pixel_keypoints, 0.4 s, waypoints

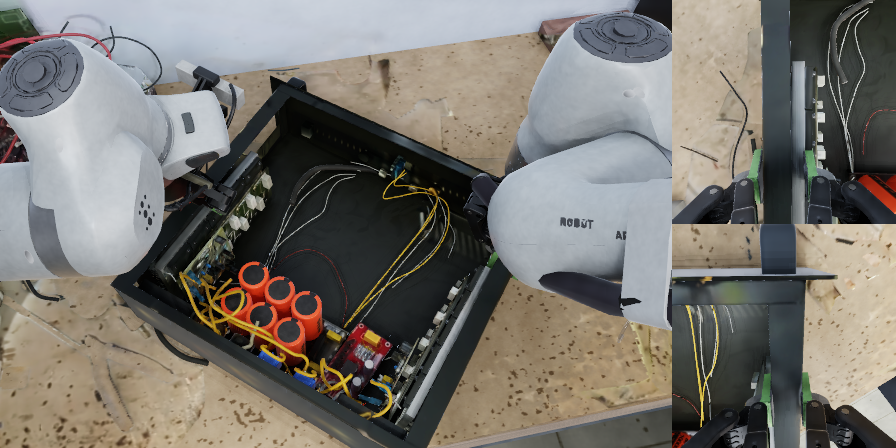R 204 44 737, 0 52 85, 88 41 -25, 25. L -163 -35 778, 15 20 97, 88 43 -23, 37. Camera 771, 0 -49 -87

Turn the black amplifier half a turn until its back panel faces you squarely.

R706431487668511486684522495 L319405450369454463355444453
